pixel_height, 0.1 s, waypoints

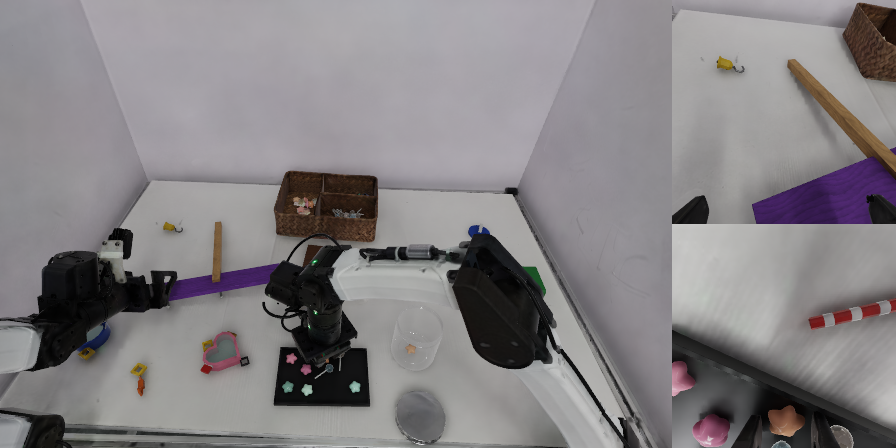R -9 675 371, 0 100 0, 87 0 50, 27. L -358 586 490, 17 47 87, 98 -15 -11, 93. Camera 691, 1 67 75, 100 -2 0

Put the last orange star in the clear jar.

R325360008500500500485 L148277105500500500500
